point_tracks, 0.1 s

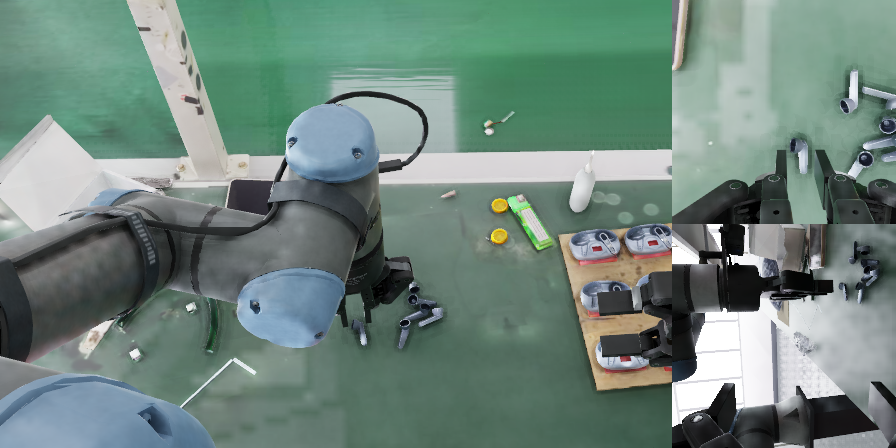R 249 98 780, -96 10 28, 29 53 80, 88. L 22 101 930, 8 54 84, 99 -17 1, 21. Camera 879, -9 -54 -84
0: (734.8, 317.4, 0.747)
1: (595.6, 300.9, 0.737)
2: (599.3, 349.7, 0.823)
10: (347.7, 259.0, 0.830)
11: (372.9, 309.6, 0.930)
12: (337.3, 315.7, 0.930)

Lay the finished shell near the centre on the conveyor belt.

0: (734.9, 317.4, 0.747)
1: (595.6, 300.7, 0.737)
2: (599.3, 349.6, 0.823)
10: (349.9, 263.7, 0.839)
11: (374.6, 313.5, 0.939)
12: (339.2, 319.5, 0.938)
